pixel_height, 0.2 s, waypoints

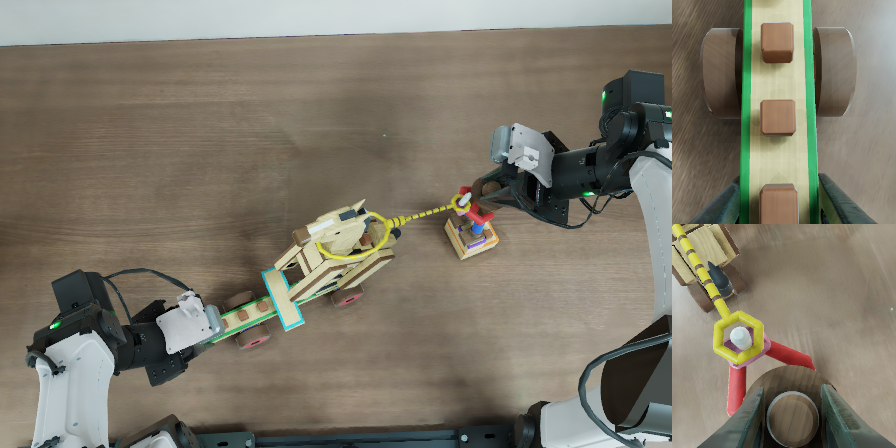R 212 683 306, -69 71 15, 21 0 98, 24. L -200 843 138, 52 82 24, 41 1 -91, 31. Camera 896, 0 94 35, 100 0 0

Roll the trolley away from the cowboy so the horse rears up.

R494189213500500500476 L199339052499502500469
